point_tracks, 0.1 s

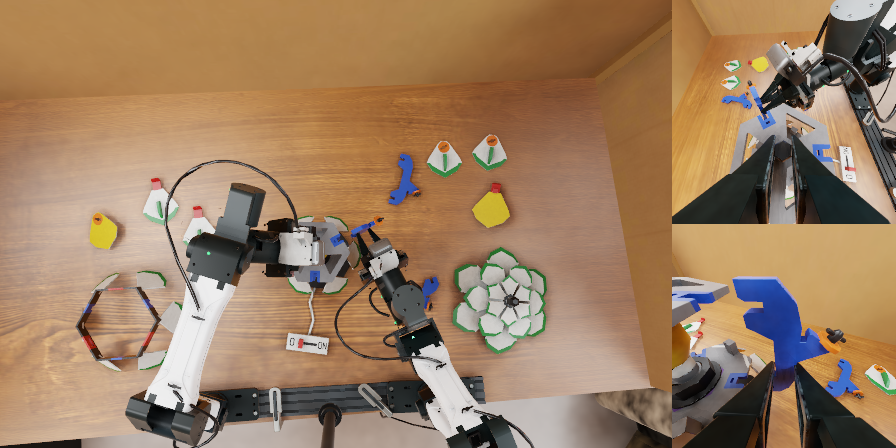R 63 24 957, -43 -84 32, 90 -44 3, 19. L -37 51 864, 77 10 63, -2 99 -13, 16. Camera 1115, 1 -12 -99
0: (393.3, 287.0, 0.918)
1: (357.7, 240.0, 0.956)
2: (374.6, 231.6, 0.957)
10: (260.2, 246.8, 0.788)
11: (315.9, 260.6, 0.861)
12: (316.4, 241.5, 0.866)

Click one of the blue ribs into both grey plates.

0: (385.8, 286.3, 0.915)
1: (352.5, 238.2, 0.953)
2: (361.0, 233.6, 0.954)
10: (260.2, 246.8, 0.788)
11: (316.0, 256.3, 0.863)
12: (316.2, 245.6, 0.865)
